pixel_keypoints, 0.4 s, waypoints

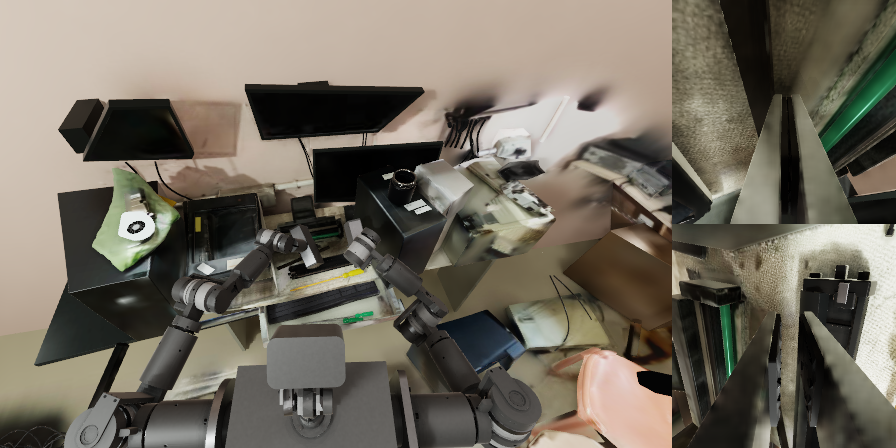R 55 88 1175, -15 18 97, 25 96 -14, 8. L -75 96 1254, 27 11 96, -44 -87 22, 0. Camera 1056, 1 -63 -77

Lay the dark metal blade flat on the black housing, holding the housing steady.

R521530502514529502515544501 L462528476472530479477541473
